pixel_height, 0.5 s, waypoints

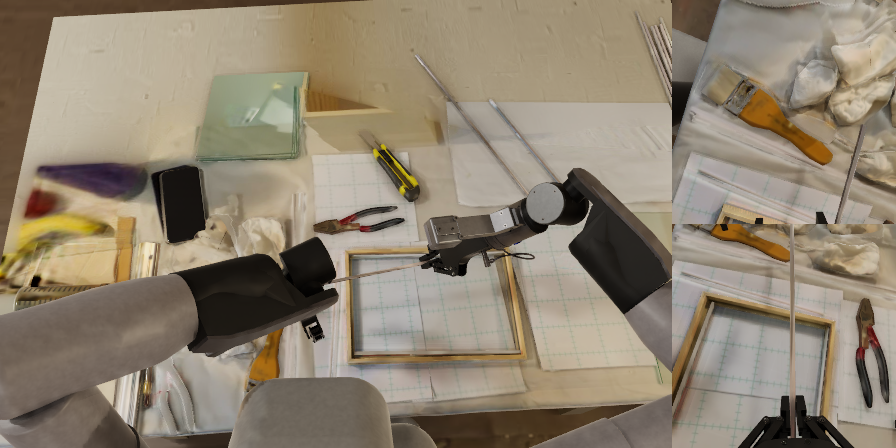R 146 928 377, -62 78 -3, -18 -11 98, 5. L -65 923 276, -3 99 10, -45 -10 89, 52. Camera 1038, -1 90 44, 100 1 0

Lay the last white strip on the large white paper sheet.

R478205087497566508495 L294321083491454494501
